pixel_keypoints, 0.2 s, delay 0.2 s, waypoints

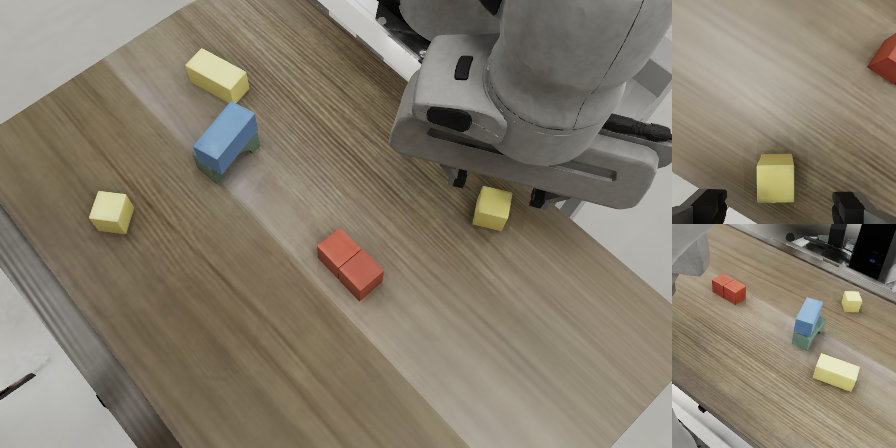R 144 -34 565, 0 41 91, -96 -26 12, 59. Camera 558, -1 -44 -90

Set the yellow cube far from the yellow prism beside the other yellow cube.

R694359548701477541620449540
